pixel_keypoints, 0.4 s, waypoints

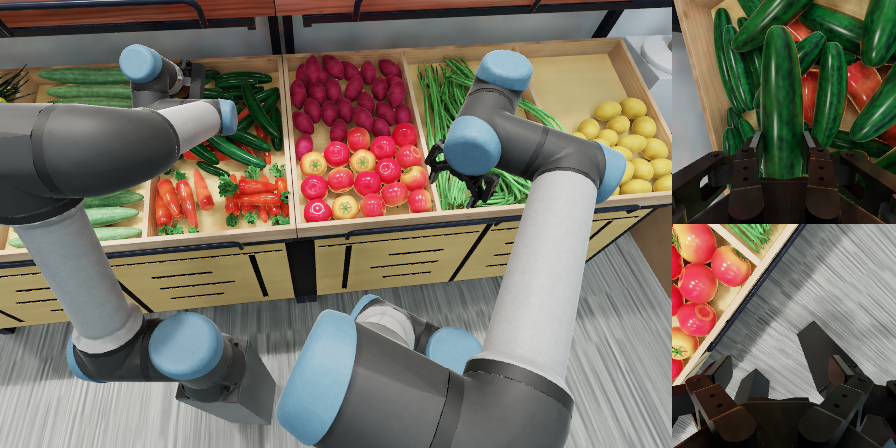R 242 -67 807, -3 56 83, 72 59 -37, 85. L -395 -368 1079, 4 -13 99, -14 98 13, 33. Camera 1539, 2 -53 -85

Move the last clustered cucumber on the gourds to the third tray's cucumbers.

L344298523362326519363307524
